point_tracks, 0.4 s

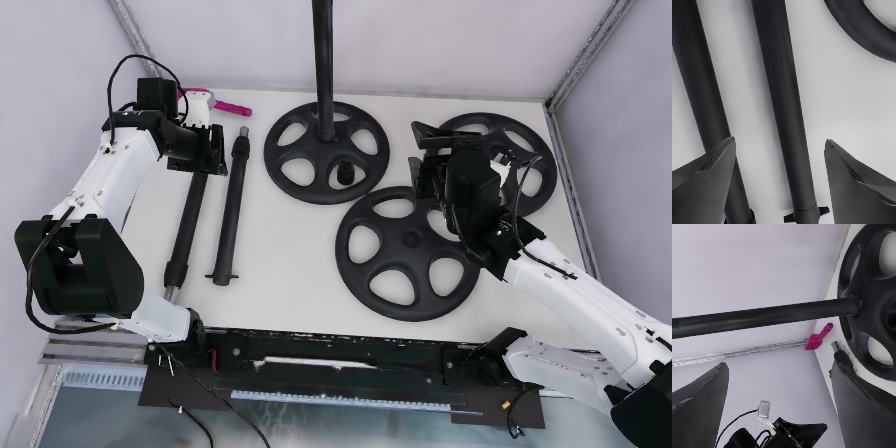R 152 -144 683, -4 -76 65, 8 65 76, 75. L -274 -124 819, 20 -5 98, 97 13 -19, 66. Camera 825, 0 -46 -89
0: (433.3, 191.3, 0.605)
1: (422.2, 122.7, 0.647)
2: (417.3, 165.1, 0.720)
10: (176.4, 161.1, 0.701)
11: (228.2, 169.2, 0.811)
12: (192.4, 165.2, 0.827)

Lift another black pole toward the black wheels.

0: (433.3, 191.2, 0.605)
1: (422.2, 122.4, 0.647)
2: (417.3, 165.1, 0.720)
10: (164.5, 168.1, 0.729)
11: (209.3, 193.5, 0.839)
12: (172.8, 191.7, 0.846)
